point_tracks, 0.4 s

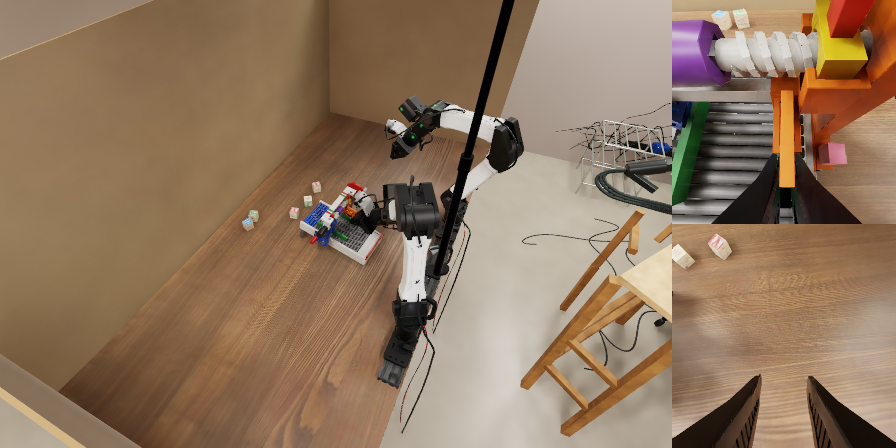R 219 -257 1427, -41 40 82, 58 -58 57, 34. L 61 -14 1362, -73 8 68, 50 -63 60, 7. Camera 1046, 0 -70 -72
0: (414.4, 134.8, 1.329)
1: (391.9, 157.5, 1.412)
2: (399.1, 150.4, 1.443)
10: (381.1, 217.0, 1.280)
11: (355.3, 217.7, 1.370)
12: (351.8, 222.4, 1.354)

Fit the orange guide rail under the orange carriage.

0: (414.4, 134.8, 1.329)
1: (391.8, 157.5, 1.412)
2: (399.1, 150.4, 1.443)
10: (380.3, 219.8, 1.288)
11: (355.3, 221.8, 1.379)
12: (352.5, 225.3, 1.367)
